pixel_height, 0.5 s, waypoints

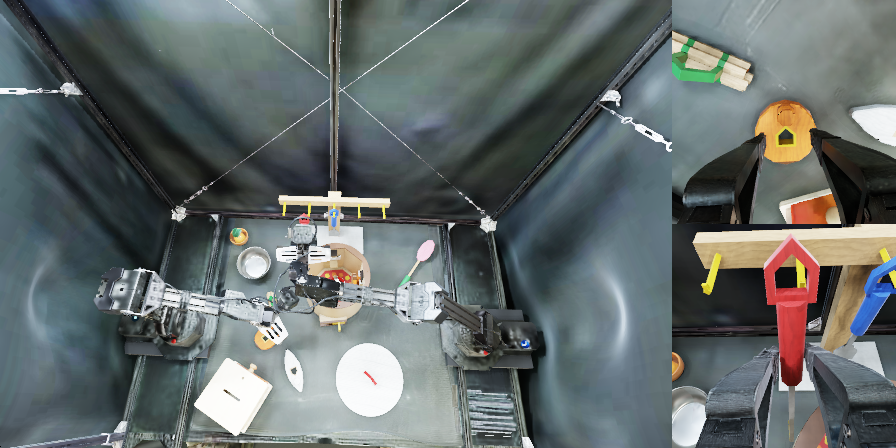R -82 989 453, -2 46 89, 100 2 1, 17. L -192 1177 214, 6 100 4, 68 -1 -73, 34. Camera 1252, 1 90 44, 100 -1 0

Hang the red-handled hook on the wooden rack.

R311233228499508497483 L271326073500499501499
